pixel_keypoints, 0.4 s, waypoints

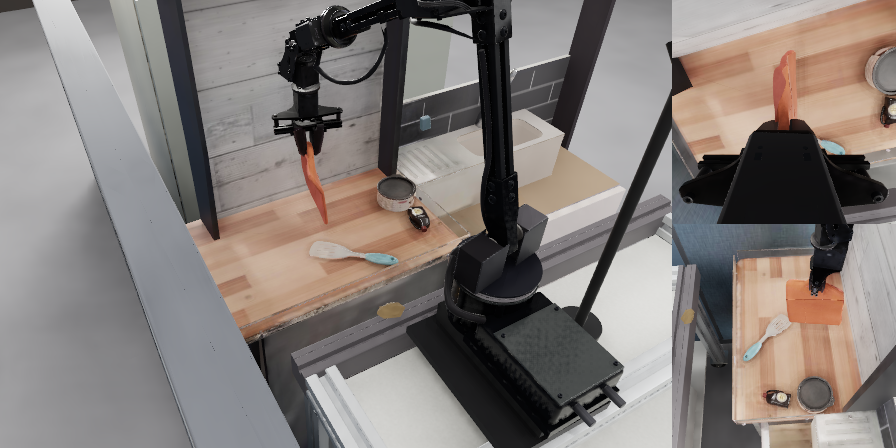R -40 -115 812, -1 76 65, 97 -14 18, 9. Camera 601, 0 -76 -65

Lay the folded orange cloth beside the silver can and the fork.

R506256547498367544511365541
